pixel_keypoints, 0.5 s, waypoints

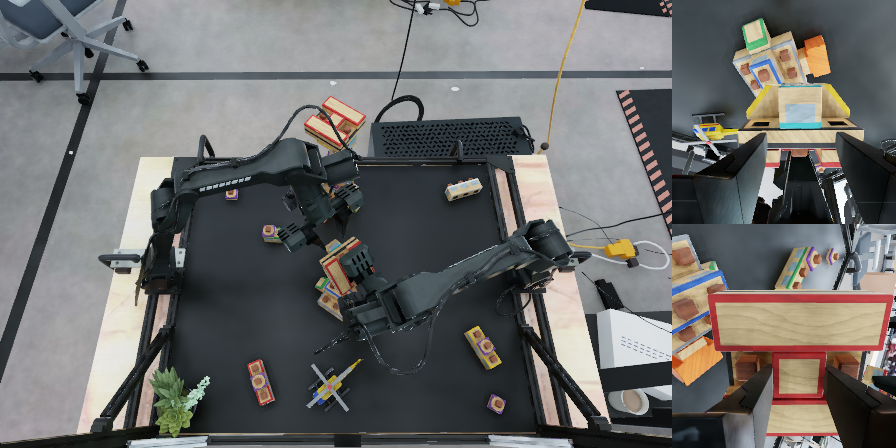R 37 100 877, -46 -34 82, -38 -76 -53, 31. L -8 35 860, 30 68 67, 80 -56 22, 44. Camera 1010, 0 -41 -91

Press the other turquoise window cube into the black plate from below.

R546607500518572491515562509 L477462496508508498483535496
